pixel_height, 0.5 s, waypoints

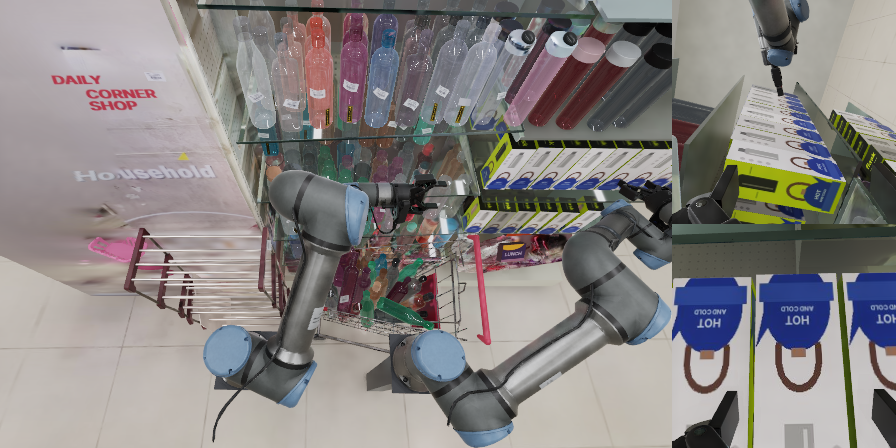R 1031 965 669, 1 45 89, -100 0 1, 87. L 349 921 583, 99 9 5, -7 96 -28, 87. Camera 1081, 1 89 46, 100 -1 0

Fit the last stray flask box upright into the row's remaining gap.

R638192152500500501499 L442195161501501500499
